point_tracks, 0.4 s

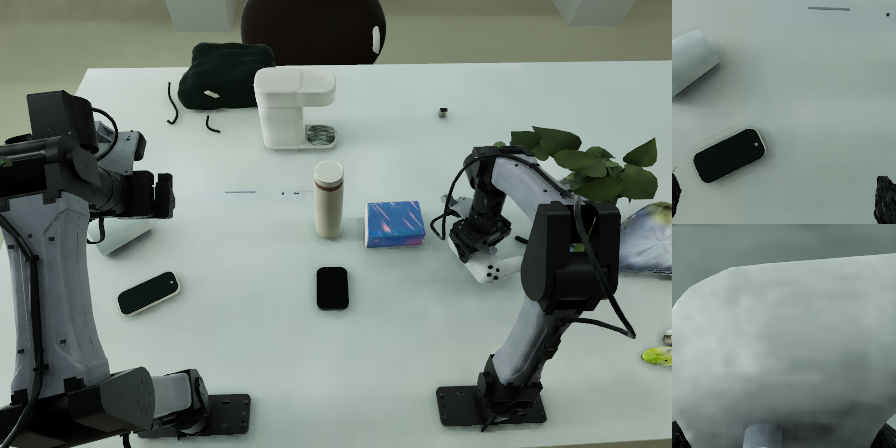R 306 61 870, 8 69 72, 88 -39 28, 62. L -314 -34 638, -4 8 100, 100 -4 5, 94. Camera 826, 2 -55 -83
0: (485.3, 213.0, 0.784)
1: (460.0, 259.5, 0.858)
2: (489.1, 244.4, 0.881)
10: (100.6, 190.9, 0.518)
11: (177.3, 201.7, 0.640)
12: (105.2, 204.3, 0.635)

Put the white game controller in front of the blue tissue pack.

0: (491.2, 209.9, 0.755)
1: (472.2, 254.1, 0.836)
2: (487.5, 246.3, 0.847)
10: (100.5, 190.9, 0.518)
11: (177.3, 201.8, 0.640)
12: (105.2, 204.3, 0.635)
